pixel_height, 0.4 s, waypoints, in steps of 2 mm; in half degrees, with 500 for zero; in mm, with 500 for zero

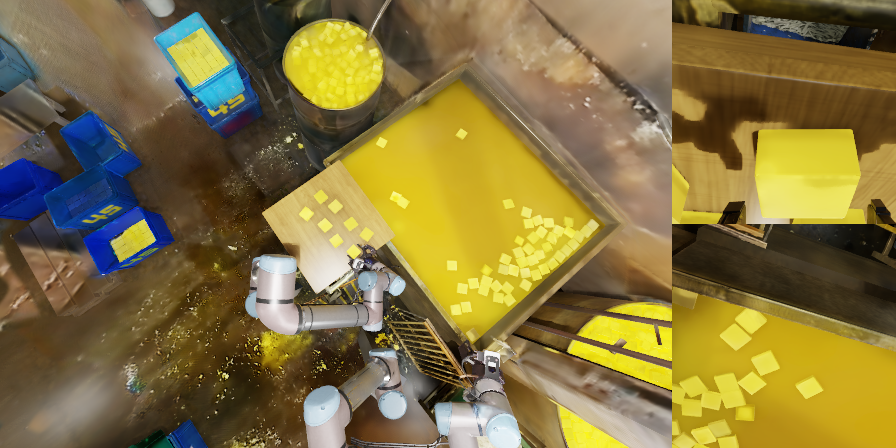R 498 1006 -282, 28 87 40, -81 -1 59, 88. L 86 1314 82, -52 69 51, -70 0 -71, 66. Camera 2077, 0 99 16, 100 0 0

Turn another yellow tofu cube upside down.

L353252370500500500501
